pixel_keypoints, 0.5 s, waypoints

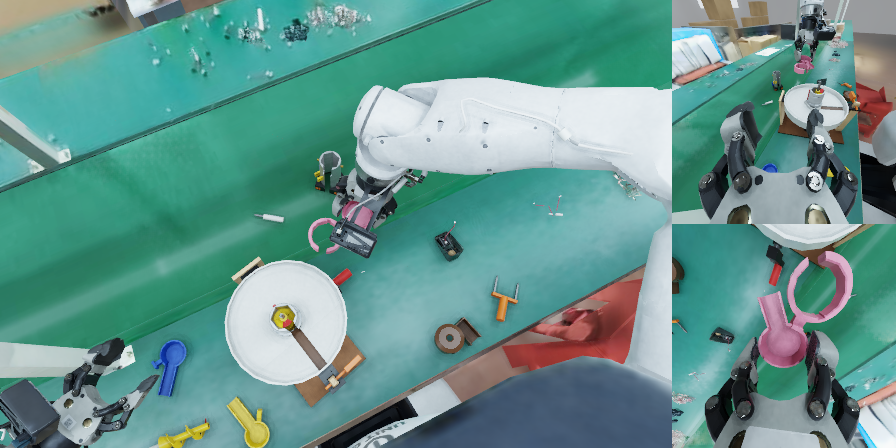R 41 -16 746, -16 48 86, -90 -43 7, 67. L -296 202 591, 62 -71 34, 78 59 -21, 67. Camera 910, 0 -33 -95

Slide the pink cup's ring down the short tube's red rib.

R502449432510512445484509435 L230812499321736500280674500
